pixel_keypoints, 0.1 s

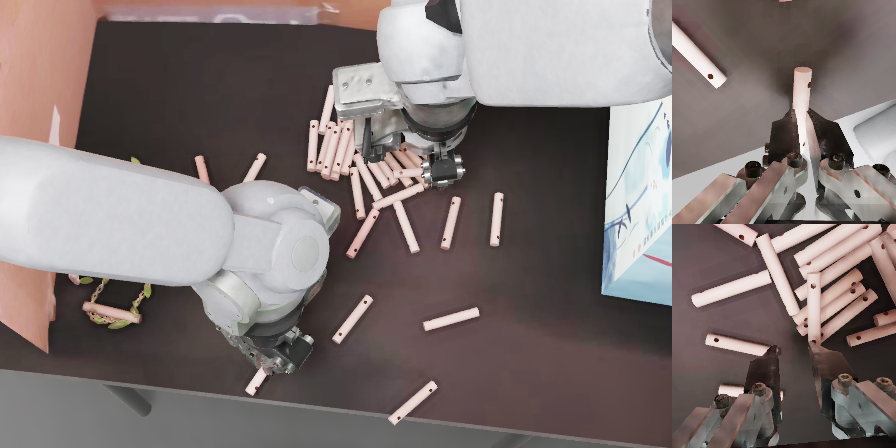R 111 -52 1048, 11 32 94, -11 -94 33, 23. L -73 147 998, -6 44 89, 84 50 -19, 8. Camera 1014, 0 -34 -94

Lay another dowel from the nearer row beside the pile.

R620388483620487483613425485 L418602490430674493416656492
